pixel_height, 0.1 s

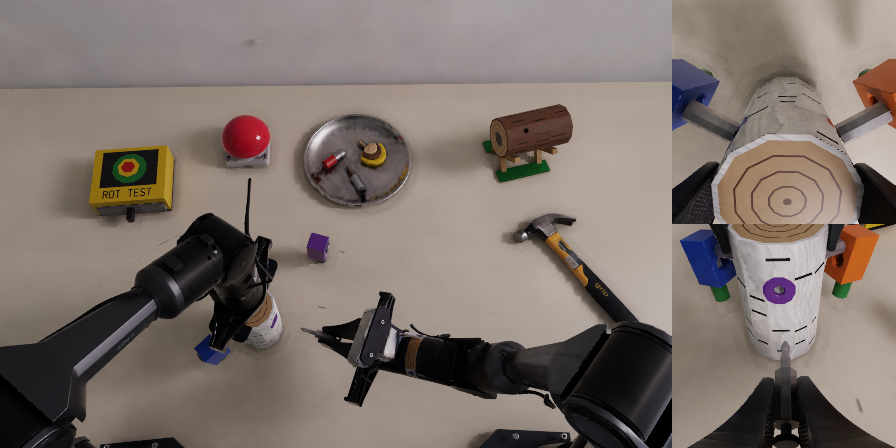R -13 792 187, -84 46 29, 33 2 94, 11. L -130 761 224, 1 100 -1, 34 1 94, 70. Camera 876, 0 90 43, 100 0 0

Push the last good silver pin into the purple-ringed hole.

R326335095503499505489 L250307115500500500480
